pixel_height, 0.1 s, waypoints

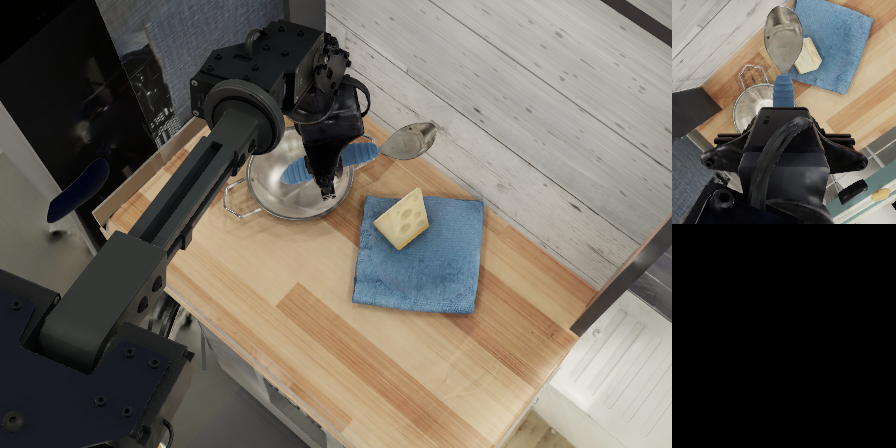R -10 655 322, 10 99 3, 16 1 -99, 21. Camera 764, 0 93 37, 100 0 0

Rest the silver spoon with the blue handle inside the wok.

R310152083500512496479
